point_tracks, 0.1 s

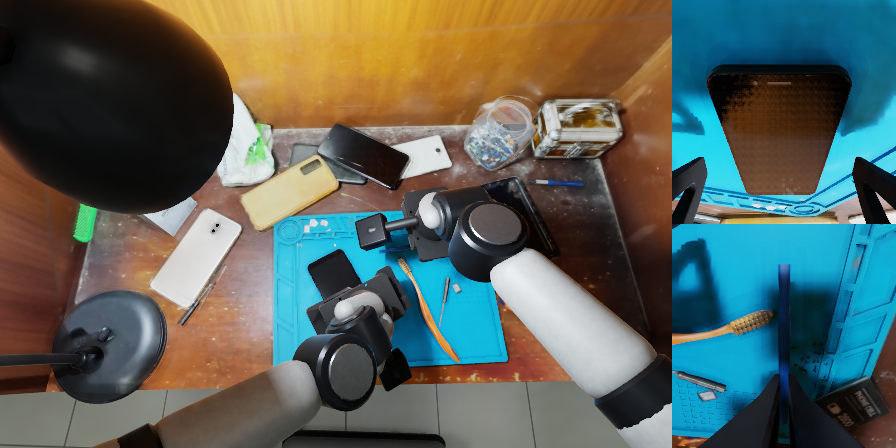R 139 30 609, 2 36 93, -17 -92 36, 5. L 23 123 592, -14 8 99, -88 44 -16, 89. Camera 635, -1 -37 -93
0: (439.9, 213.5, 0.497)
1: (423.9, 249.6, 0.604)
2: (420.0, 235.1, 0.613)
10: (368.3, 315.0, 0.474)
11: (320.0, 319.5, 0.583)
12: (380.9, 286.2, 0.601)

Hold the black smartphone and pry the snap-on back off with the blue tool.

0: (440.0, 213.6, 0.497)
1: (423.7, 248.4, 0.605)
2: (420.5, 236.4, 0.613)
10: (368.9, 316.8, 0.481)
11: (320.9, 321.0, 0.591)
12: (381.0, 287.9, 0.609)
